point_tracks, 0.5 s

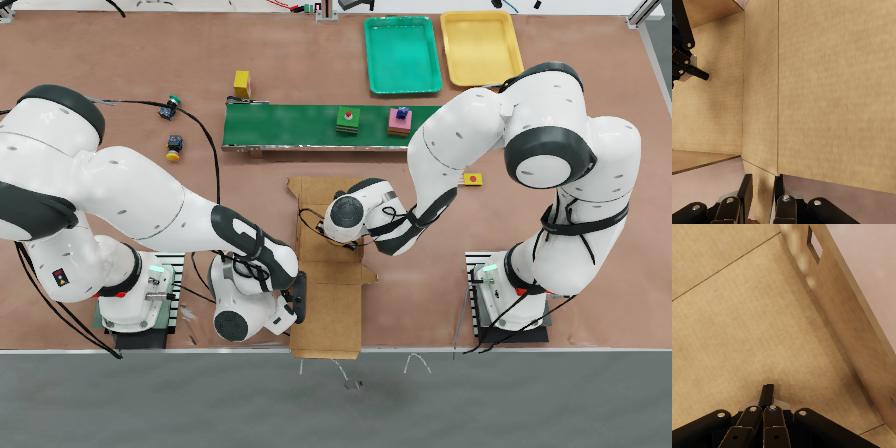R -3 48 1155, -7 20 98, 85 52 -5, 0. L -131 149 1083, 21 -13 97, -2 99 14, 23. Camera 1124, 1 -33 -95
0: (337.9, 232.9, 1.038)
1: (332.0, 238.2, 1.155)
2: (337.7, 241.8, 1.155)
10: (273.5, 290.2, 0.967)
11: (289.2, 284.8, 1.086)
12: (289.2, 269.9, 1.080)

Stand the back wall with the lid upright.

0: (337.9, 233.6, 1.045)
1: (332.3, 239.9, 1.162)
2: (338.1, 243.3, 1.161)
10: (271.8, 285.3, 0.957)
11: (287.5, 279.6, 1.076)
12: (287.6, 264.8, 1.070)
